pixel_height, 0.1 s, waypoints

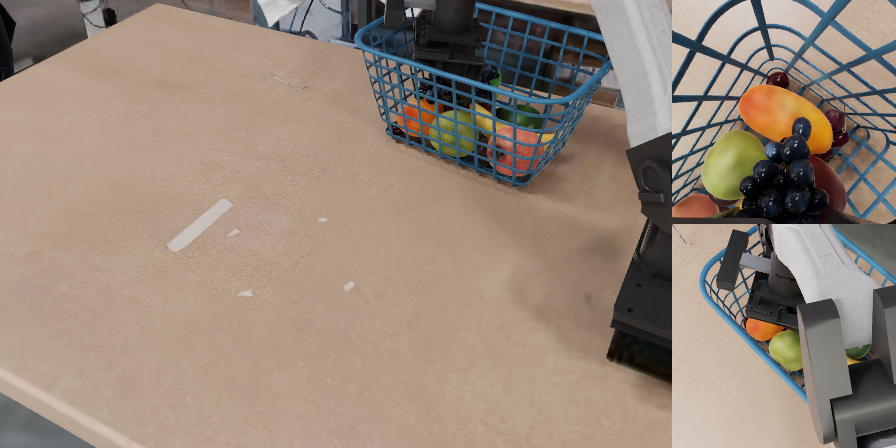R 196 508 976, -10 99 3, 8 -2 100, 74. Camera 605, -1 63 78, 100 1 0

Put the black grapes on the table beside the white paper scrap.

R462084095502500501501
